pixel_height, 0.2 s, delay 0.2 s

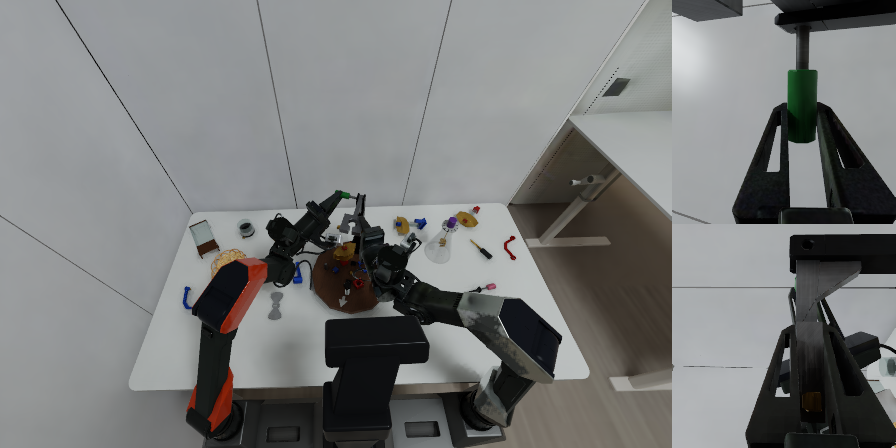R 50 558 441, -24 1 97, 0 100 -1, 14. L -5 561 535, 71 -32 63, 12 93 34, 16. Camera 831, -2 79 62, 100 2 0

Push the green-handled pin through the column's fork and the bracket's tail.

R362222274500500499515 L339196270500501501484
